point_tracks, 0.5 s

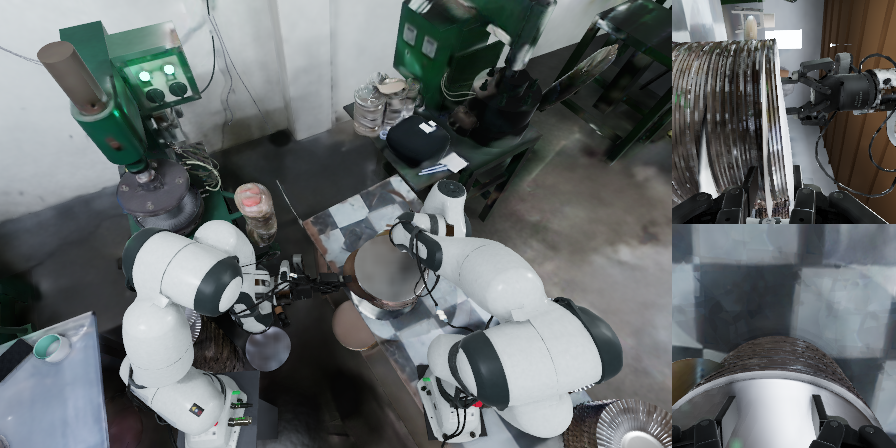R 255 103 1169, -6 54 84, 49 75 -44, 65. L 38 178 1131, 99 -13 5, -2 -49 -87, 33. Camera 1211, 0 -51 -86
0: (425.1, 236.9, 1.068)
1: (407.5, 245.6, 1.187)
2: (423.1, 266.4, 1.150)
10: (309.9, 286.4, 1.126)
11: (348.2, 278.2, 1.108)
12: (348.0, 284.1, 1.154)

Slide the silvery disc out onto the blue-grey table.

0: (425.1, 241.2, 1.078)
1: (407.4, 249.8, 1.197)
2: (423.0, 270.3, 1.159)
10: (312.3, 285.6, 1.131)
11: (350.6, 277.6, 1.116)
12: (350.2, 283.9, 1.161)
